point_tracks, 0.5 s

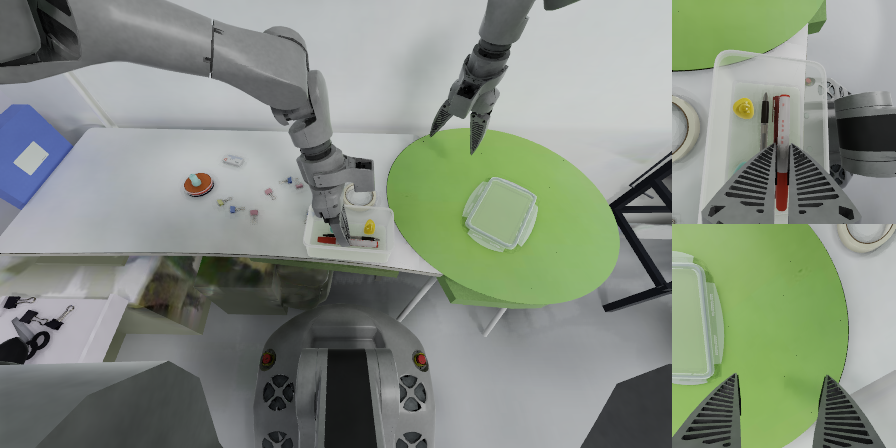R 318 -226 738, 6 47 88, -80 -50 32, 106. L 22 36 653, 23 70 68, -9 71 -70, 15. Base. Head 0 57. Camera 607, 0 -54 -84
0: (469.1, 103.0, 0.632)
1: (475.3, 150.6, 0.717)
2: (431.5, 131.8, 0.758)
10: (333.6, 201.4, 0.572)
11: (344.7, 244.6, 0.641)
12: (345.7, 233.8, 0.666)
base: (0.000, 0.000, 0.000)
head: (0.000, 1.003)

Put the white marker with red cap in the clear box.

0: (469.1, 103.0, 0.632)
1: (475.5, 150.7, 0.717)
2: (431.4, 131.7, 0.758)
10: (333.6, 201.4, 0.573)
11: (344.3, 246.8, 0.637)
12: (345.7, 231.8, 0.672)
base: (0.000, 0.000, 0.001)
